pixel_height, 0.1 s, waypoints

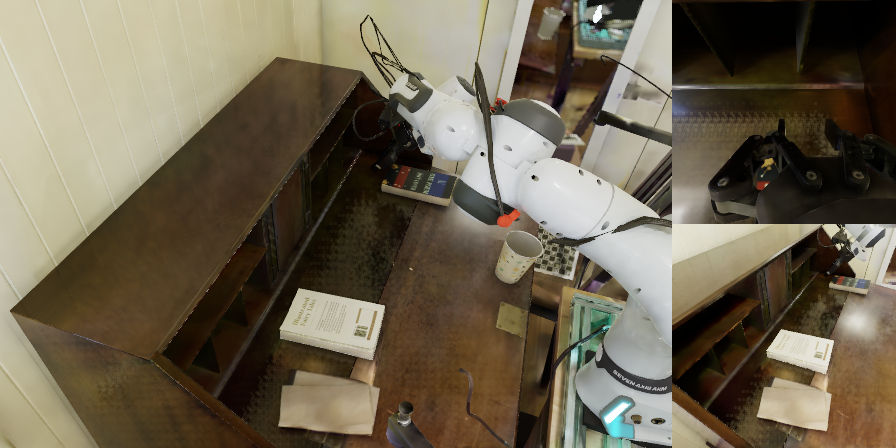R 122 856 1203, -56 81 20, 35 1 94, 55. Camera 901, 0 67 74, 100 0 0

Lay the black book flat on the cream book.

R403161075476523521501
